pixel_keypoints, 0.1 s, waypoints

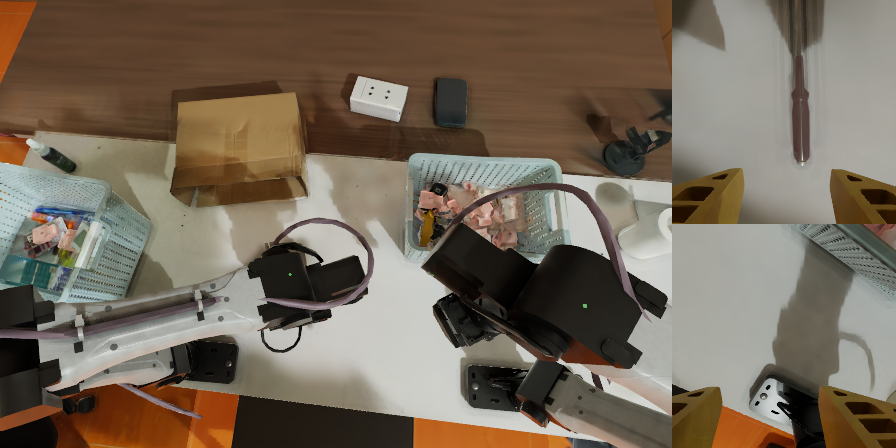R 191 120 515, 6 23 97, 89 -46 6, 51. L -67 147 634, -5 29 96, 97 -20 11, 43. Camera 719, -4 -32 -95

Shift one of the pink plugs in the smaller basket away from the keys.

R678564486621598490656540496 L455612487479612489447625493
